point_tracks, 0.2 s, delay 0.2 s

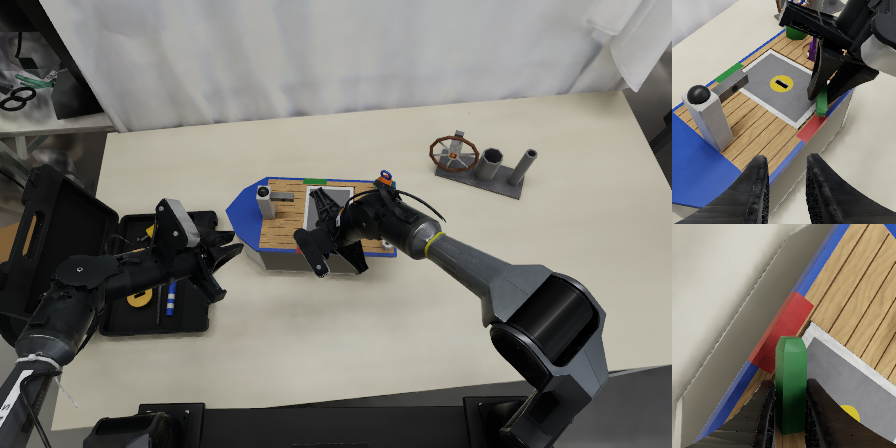R -19 26 789, -34 20 92, -50 -87 0, 15. L -171 32 675, 66 -21 72, 62 70 -36, 21. Camera 866, -1 -44 -90
0: (349.5, 225.5, 0.679)
1: (330.4, 245.9, 0.789)
2: (321.1, 229.8, 0.789)
10: (158.7, 264.8, 0.588)
11: (237.1, 252.9, 0.667)
12: (223.8, 234.9, 0.682)

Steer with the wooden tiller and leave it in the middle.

0: (340.2, 201.9, 0.697)
1: (319.2, 225.5, 0.804)
2: (316.8, 209.0, 0.809)
10: (158.7, 264.8, 0.588)
11: (237.2, 253.2, 0.667)
12: (223.7, 234.7, 0.682)
